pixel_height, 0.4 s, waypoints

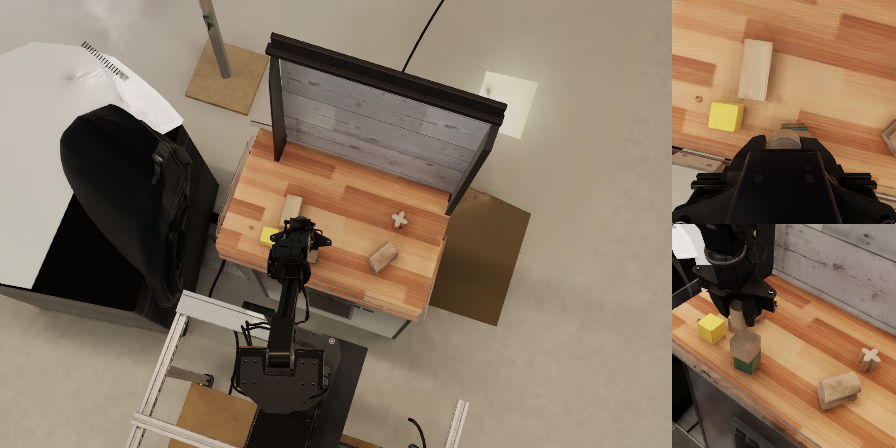R -46 1210 279, 2 97 24, 100 0 -8, 27. Camera 1305, 1 97 25, 100 -1 0

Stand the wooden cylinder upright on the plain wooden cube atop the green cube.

R309249083503502500489
